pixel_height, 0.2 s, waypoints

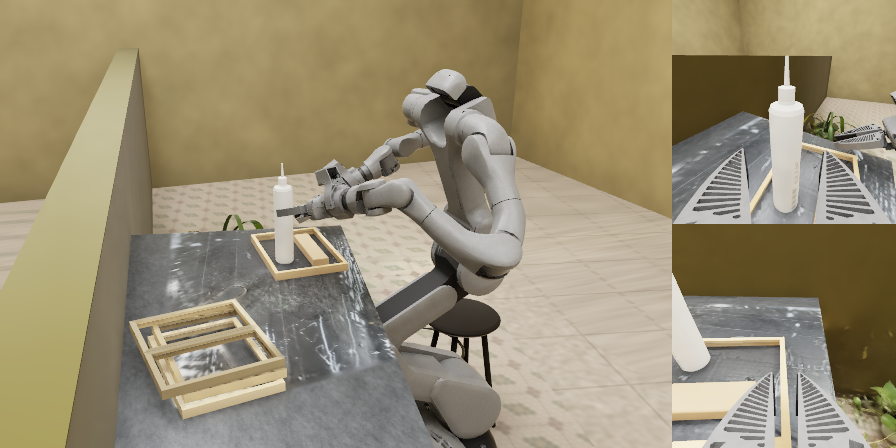R -116 715 2024, -83 50 -25, -29 0 96, 29. L -114 601 1767, -62 34 71, 75 1 66, 97. Camera 780, 0 34 94, 100 0 0

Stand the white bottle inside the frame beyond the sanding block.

R300217065500500500502 L296209178500501499502
